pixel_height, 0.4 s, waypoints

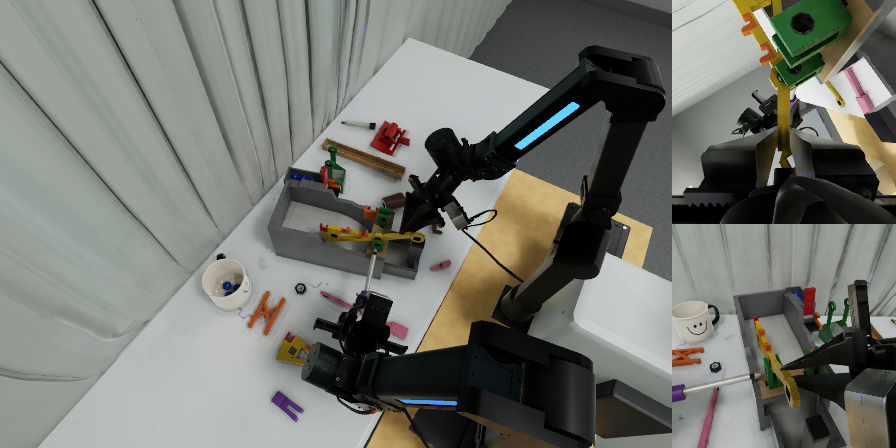R 133 702 405, -63 26 -73, 51 85 -13, 12. L 41 754 258, 9 49 87, -94 -26 24, 20. Camera 874, -1 86 52, 100 1 0

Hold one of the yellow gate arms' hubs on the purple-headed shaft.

R405234159500500500488 L362309120500500500480
